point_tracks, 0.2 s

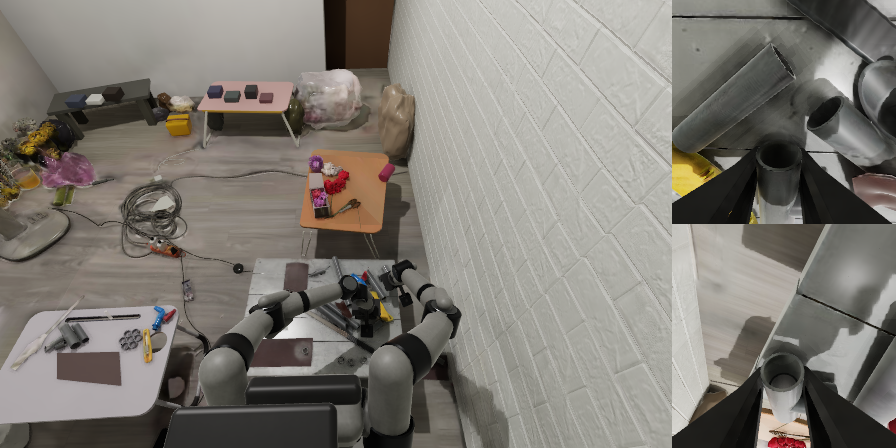R 231 231 1313, 5 29 95, -92 38 -7, 30. L 109 351 1223, 1 63 78, -100 -2 3, 30. Camera 1183, -1 -63 -77
0: (396.6, 277.0, 1.198)
1: (398.5, 278.6, 1.314)
2: (387.2, 283.5, 1.311)
10: (366.7, 303.1, 1.130)
11: (358.2, 316.8, 1.224)
12: (371.4, 317.2, 1.222)

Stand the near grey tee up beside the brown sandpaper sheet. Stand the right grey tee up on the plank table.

0: (396.8, 277.3, 1.198)
1: (397.5, 279.5, 1.314)
2: (388.8, 283.2, 1.311)
10: (366.7, 302.6, 1.128)
11: (359.6, 316.4, 1.222)
12: (369.9, 316.7, 1.221)
